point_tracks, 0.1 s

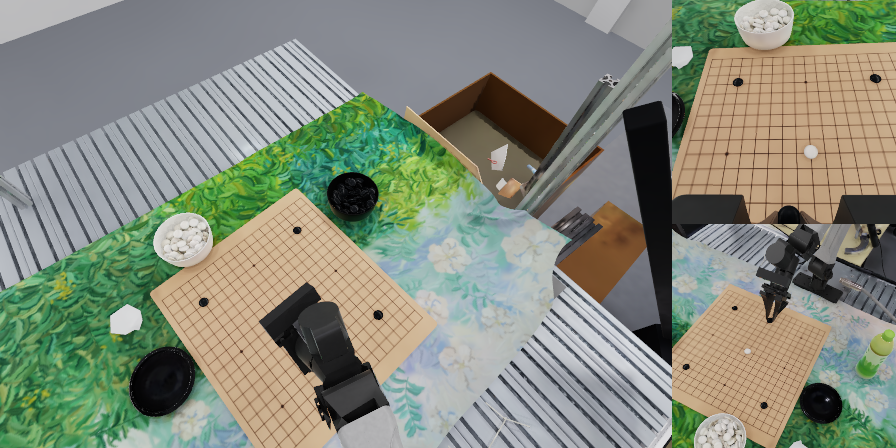R -67 215 678, -52 -14 84, 74 -58 35, 18. Camera 805, 0 -49 -87
0: (333.0, 370.3, 0.577)
1: (292.4, 346.2, 0.672)
2: (307.9, 332.3, 0.685)

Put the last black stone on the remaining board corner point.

0: (325.7, 392.4, 0.562)
1: (283.6, 364.9, 0.655)
2: (298.3, 350.2, 0.667)
